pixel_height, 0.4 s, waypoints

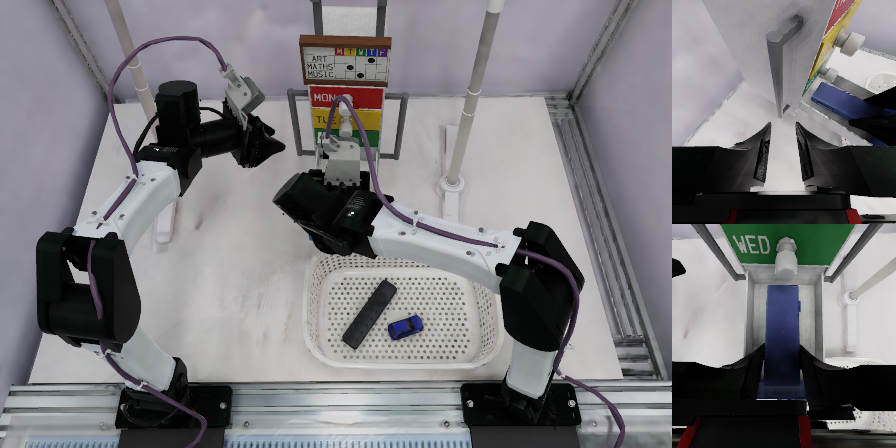R -7 764 496, 7 53 84, 100 -2 -7, 52. L -130 710 609, 81 28 52, 53 3 -85, 36. Camera 944, -2 86 51, 100 2 0

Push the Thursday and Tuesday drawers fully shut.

R341204180500501500515 L274137235500501500501
